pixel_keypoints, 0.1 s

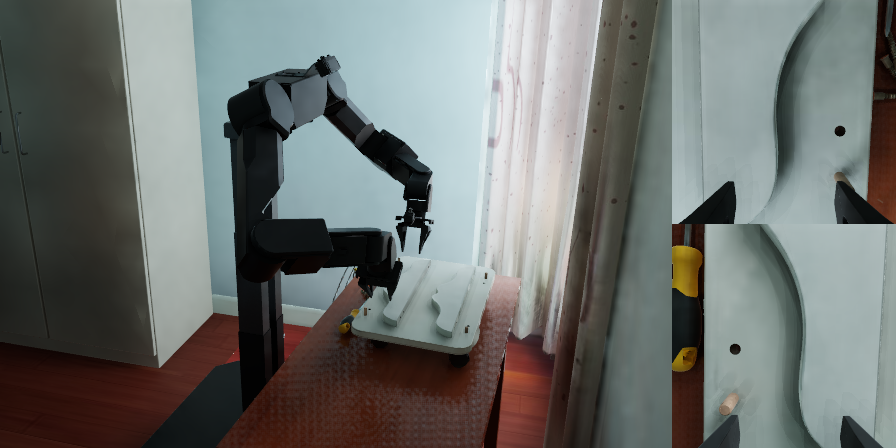R 111 173 1644, 10 76 64, 95 12 -29, 46. L 216 71 1921, -11 99 3, -95 -12 30, 46. Base. Camera 863, 0 -94 -34

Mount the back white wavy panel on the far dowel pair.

R556551494544602495573608493 L590475492573536492598540490 B500500500
